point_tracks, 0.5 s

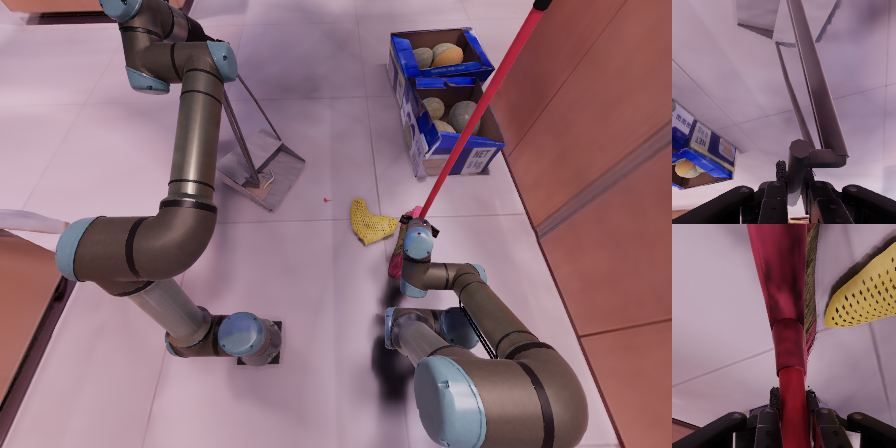R 298 -9 1019, 28 -20 94, -89 -41 18, 21. L -333 -500 826, 25 -24 94, -94 -29 17, 13. Camera 1065, -1 -48 -87
0: (419.1, 228.9, 0.906)
1: (424.7, 224.0, 1.015)
2: (413.8, 219.2, 1.022)
10: (191.5, 36.4, 0.713)
11: (216.5, 50.8, 0.829)
12: (226.5, 52.9, 0.823)

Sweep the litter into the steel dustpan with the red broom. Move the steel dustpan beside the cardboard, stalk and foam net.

0: (412.6, 228.0, 0.914)
1: (416.0, 222.0, 1.025)
2: (410.8, 219.7, 1.029)
10: (195.7, 43.0, 0.702)
11: (221.9, 57.4, 0.816)
12: (228.1, 58.7, 0.813)
